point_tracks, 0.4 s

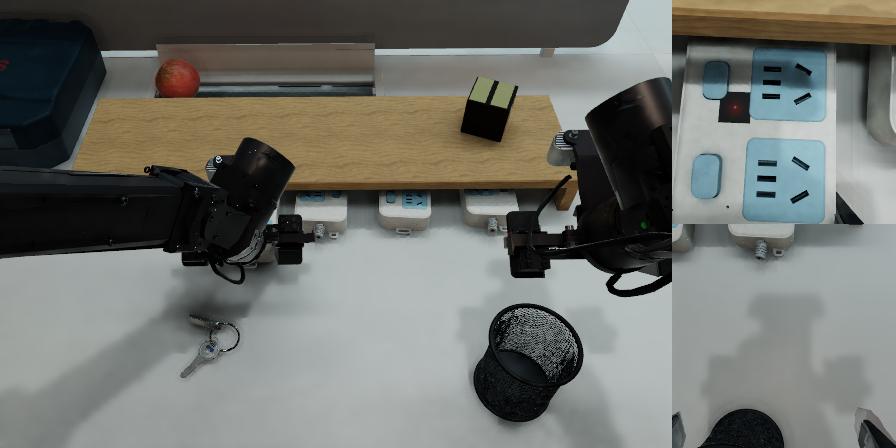R 232 32 565, 0 22 98, 100 -1 1, 87. L -113 28 737, -4 11 99, 100 -2 4, 70. Camera 607, 0 -64 -77
0: (632.9, 231.8, 0.447)
1: (516.8, 257.0, 0.564)
2: (624.6, 255.6, 0.565)
10: (236.1, 237.5, 0.618)
11: (283.5, 245.2, 0.739)
12: (213.3, 246.7, 0.735)

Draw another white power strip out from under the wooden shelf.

0: (632.7, 231.9, 0.448)
1: (516.1, 257.2, 0.564)
2: (624.9, 255.7, 0.565)
10: (235.1, 244.7, 0.609)
11: (279.6, 250.0, 0.730)
12: (214.9, 252.3, 0.726)
